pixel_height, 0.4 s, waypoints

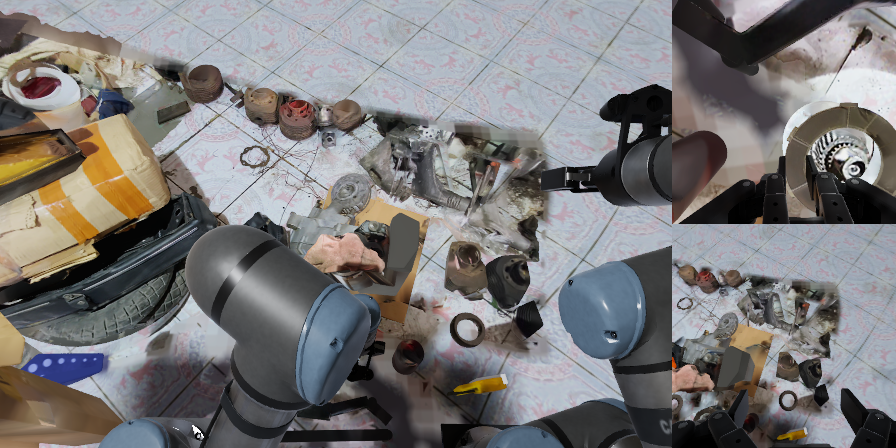R 364 580 383, 1 88 47, 100 1 -3, 88. L 53 1154 269, 0 100 -1, -99 0 16, 22. Camera 1248, 0 88 48, 100 -1 0

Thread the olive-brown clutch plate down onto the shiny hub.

L355353081500500500487
